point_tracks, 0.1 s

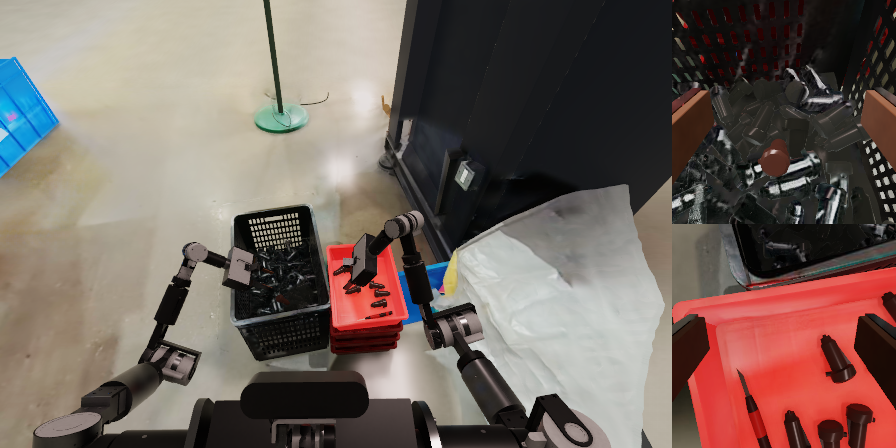R 37 182 1143, -42 58 70, 8 -74 66, 62. L -246 206 1256, 77 40 50, 4 74 -67, 62. Camera 1415, 0 -67 -75
0: (364.3, 260.2, 1.059)
1: (346.5, 289.0, 1.116)
2: (347.9, 268.2, 1.170)
10: (239.6, 268.9, 1.196)
11: (268.3, 289.6, 1.228)
12: (270.2, 270.6, 1.283)

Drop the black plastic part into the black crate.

0: (364.3, 260.2, 1.059)
1: (346.5, 289.1, 1.115)
2: (347.9, 268.2, 1.170)
10: (238.7, 266.5, 1.185)
11: (267.7, 287.4, 1.217)
12: (269.6, 268.3, 1.272)
